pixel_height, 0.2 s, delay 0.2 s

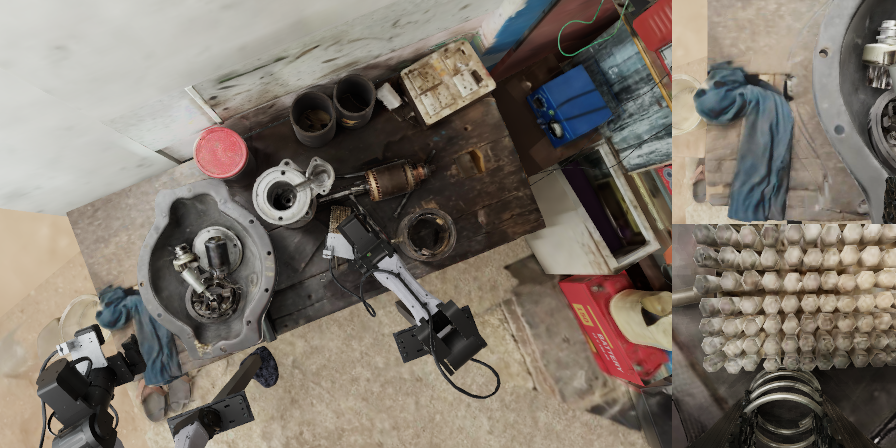R 47 1386 5, -19 98 7, 14 -4 99, 25. L -454 1082 -196, -17 88 45, 94 1 34, 93. Camera 1404, 0 100 5, 100 0 0

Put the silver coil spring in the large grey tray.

R358249060503500498495 L111348323500500500499
